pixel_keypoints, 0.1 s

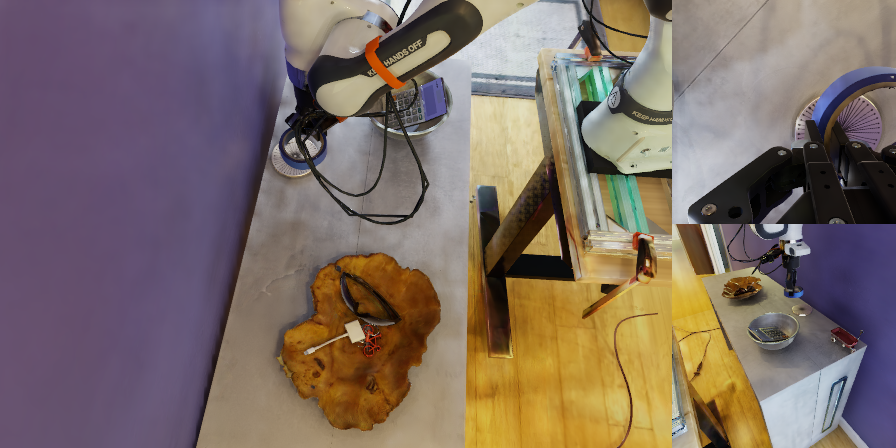R -33 -183 977, 3 43 90, -78 57 -25, 12. Camera 899, 0 -45 -89

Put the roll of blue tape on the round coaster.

R468282519475342514467350516
